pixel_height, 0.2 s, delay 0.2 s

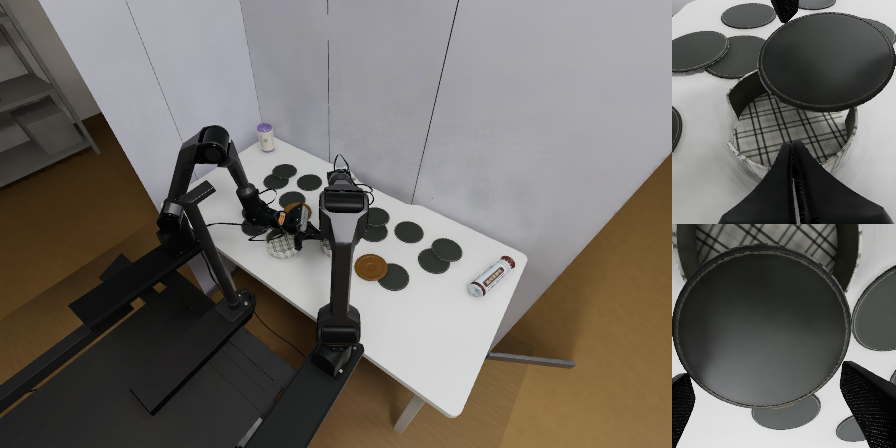R 48 804 665, 16 98 -14, 64 0 77, 96. L -50 842 709, 87 49 -2, -2 0 -100, 0. Camera 890, 0 74 67, 100 0 0

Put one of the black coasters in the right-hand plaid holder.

R352236084495486494484 L320236045500499503500
